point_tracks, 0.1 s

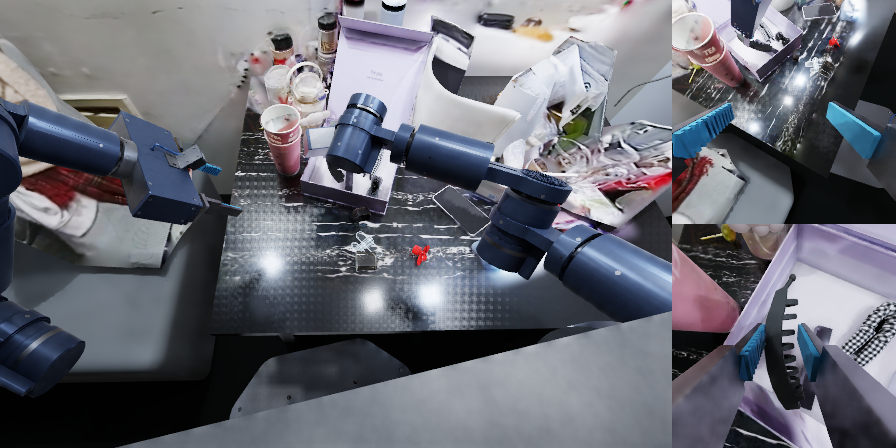R -10 -178 807, -19 1 98, 97 -15 19, 29. L -194 -59 550, 49 15 86, 50 76 -41, 91. Base. Head -12 62. Camera 705, 2 -48 -88
0: (342.1, 140.6, 0.689)
1: (322.4, 154.4, 0.802)
2: (341.4, 152.3, 0.811)
10: (155.2, 169.0, 0.447)
11: (235.0, 214.1, 0.527)
12: (212.3, 167.4, 0.573)
base: (0.000, 0.000, 0.000)
head: (-0.207, 1.082)

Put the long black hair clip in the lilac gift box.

0: (342.0, 143.5, 0.697)
1: (323.7, 156.5, 0.811)
2: (340.1, 154.8, 0.819)
10: (155.2, 169.0, 0.447)
11: (235.0, 214.0, 0.527)
12: (212.2, 167.4, 0.573)
head: (-0.207, 1.081)
